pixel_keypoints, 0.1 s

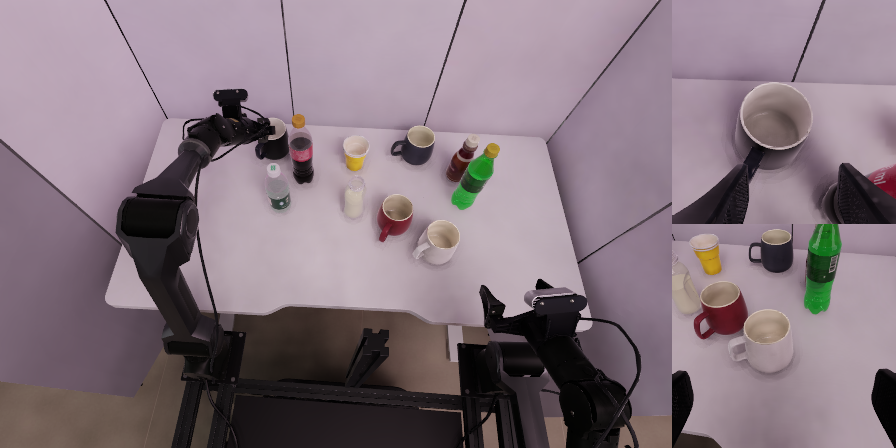R 319 119 686, -11 -55 83, 99 -7 9, 100. L -197 -235 950, 22 -27 94, 98 3 -22, 50. Camera 925, 2 -46 -89

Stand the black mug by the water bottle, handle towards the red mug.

R715679500 L401330528431343535408339526
